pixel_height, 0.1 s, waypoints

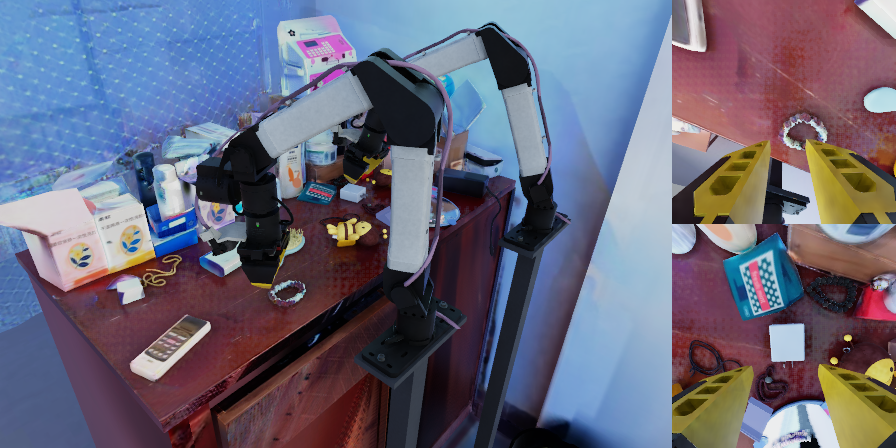R 61 492 1103, -24 96 14, 52 1 85, 67. L -118 503 690, 2 100 0, 14 0 99, 35. Camera 564, 0 50 87, 100 0 0

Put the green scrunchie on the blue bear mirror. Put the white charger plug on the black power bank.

R359172076504500503499 L268275064500501502501
